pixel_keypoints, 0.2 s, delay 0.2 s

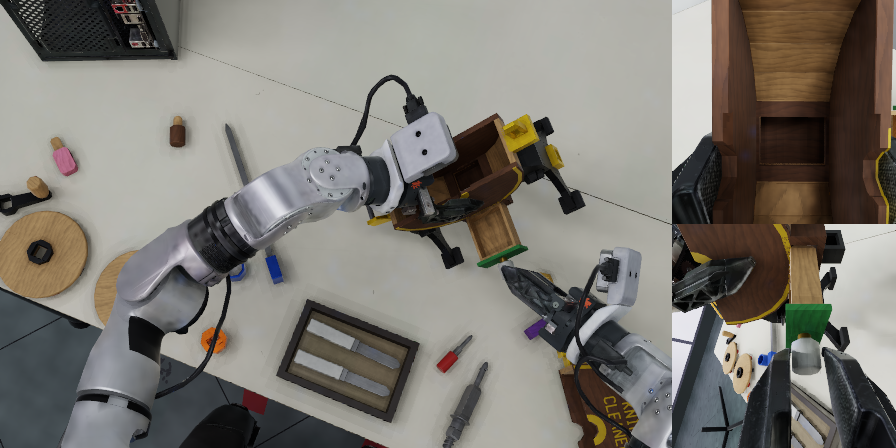R 190 54 802, -62 -55 56, 59 14 79, 16. L 136 -50 805, 88 -7 48, 26 90 -36, 62. Camera 942, 0 -30 -95

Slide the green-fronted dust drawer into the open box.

R765665507669556510681560505 L532437499634457509621406491
